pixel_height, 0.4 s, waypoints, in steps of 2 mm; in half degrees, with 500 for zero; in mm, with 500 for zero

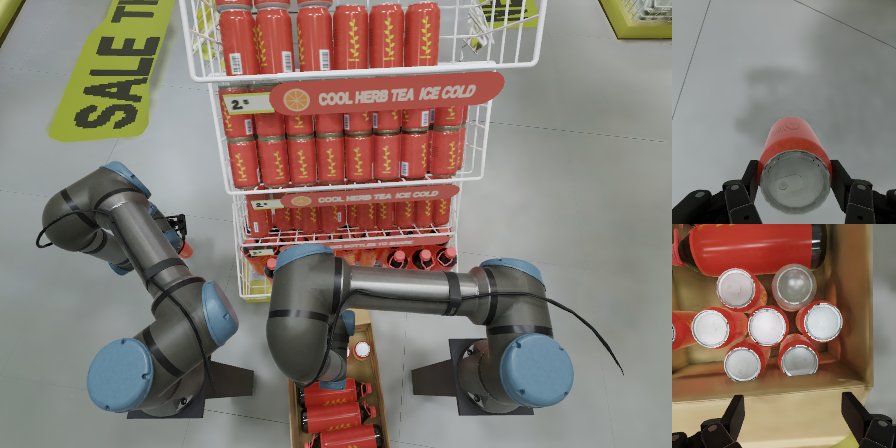R -89 1348 185, 2 100 -3, -100 2 -7, 87. L -664 1402 560, 0 100 -1, 27 -1 -96, 64. Camera 1564, 0 91 42, 100 0 0

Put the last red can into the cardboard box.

R346323133473539480501 L186259118492498500481
